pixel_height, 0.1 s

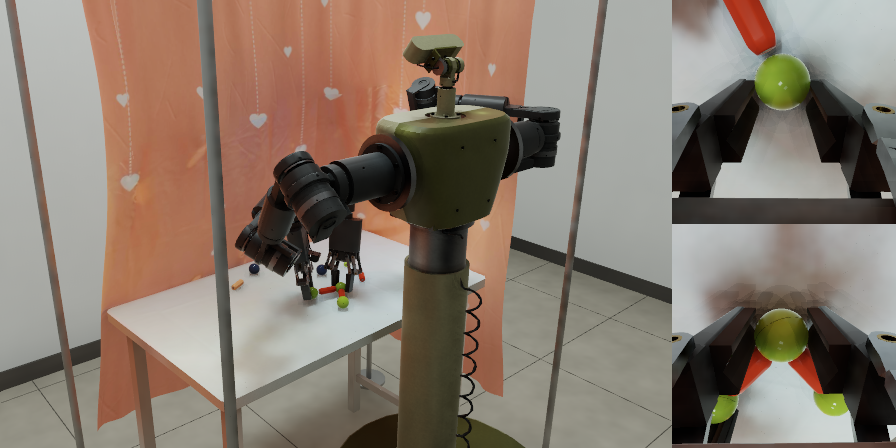R 18 837 1769, -5 98 -17, 87 -4 -50, 33. L -79 838 1734, 17 99 -1, -11 1 -99, 33. Camera 863, 0 34 94, 100 0 0

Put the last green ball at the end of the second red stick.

R343287025499499501492 L311291025499500499489
